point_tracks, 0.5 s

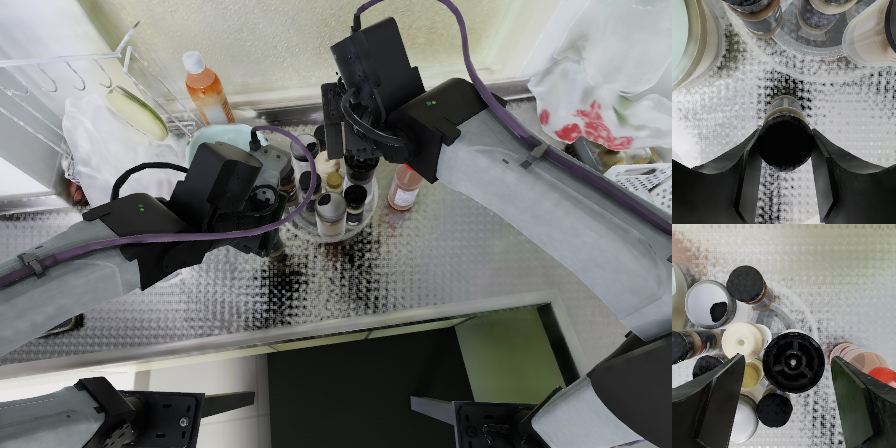R 38 -137 543, -14 -37 92, 99 -13 10, 70. L -122 9 573, 27 -16 95, 89 41 -19, 38. Camera 618, 0 -42 -91
0: (379.3, 151.4, 0.432)
1: (332.2, 141.5, 0.538)
2: (387.2, 135.6, 0.547)
10: (222.6, 244.3, 0.459)
11: (278.9, 236.3, 0.568)
12: (249.9, 222.3, 0.578)

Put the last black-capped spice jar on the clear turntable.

0: (451.4, 155.0, 0.383)
1: (376.7, 140.6, 0.478)
2: (427.4, 125.5, 0.492)
10: (204.4, 191.3, 0.367)
11: (279.0, 193.7, 0.471)
12: (255.6, 178.2, 0.482)
